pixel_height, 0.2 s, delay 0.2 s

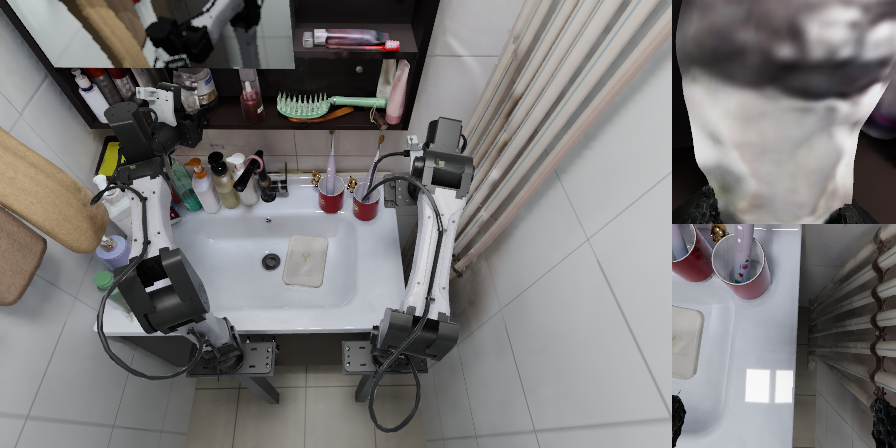R 177 608 469, 0 87 49, 100 -2 3, 94. L -316 535 651, 31 12 94, 95 -1 -31, 49. Camera 917, 2 84 54, 100 -2 0

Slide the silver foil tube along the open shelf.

L193109384500500500494
